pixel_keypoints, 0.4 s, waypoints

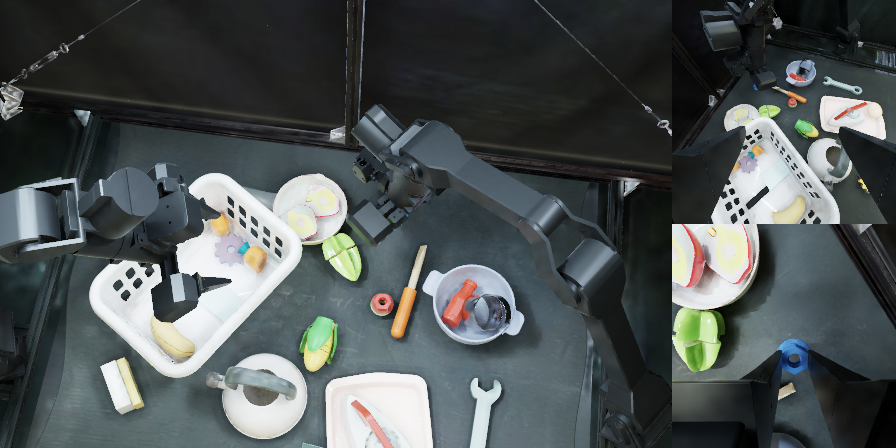R 94 -24 1414, -11 28 95, 74 -62 27, 20. L -149 30 1141, 74 13 67, 20 90 -39, 86. Camera 1360, 0 -38 -92

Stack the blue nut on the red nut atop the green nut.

R571513466548561468563535469 L296519500
